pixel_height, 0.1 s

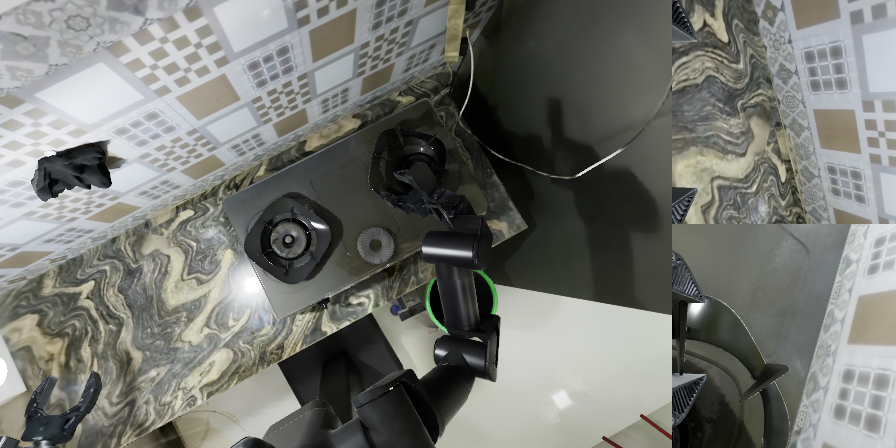R 149 908 204, -49 76 43, 66 0 75, 56. L -668 866 -286, -8 59 80, 99 -2 11, 103. Camera 1146, -1 100 10, 100 1 0

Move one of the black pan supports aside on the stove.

R355188241501456501459
